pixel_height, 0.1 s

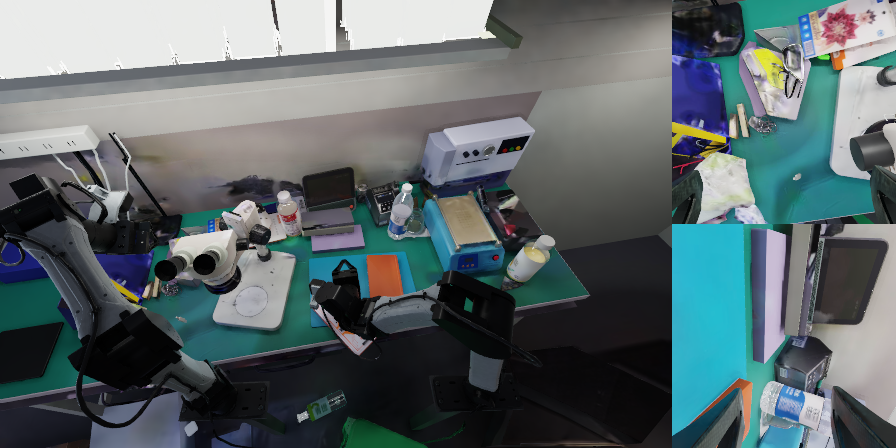R 10 763 432, -5 36 93, -13 -93 35, 53. L -471 546 389, -4 87 49, 100 2 4, 98. Camera 862, -2 78 62, 100 2 0

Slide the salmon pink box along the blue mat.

R337261098502496509505 L132242316500500500501
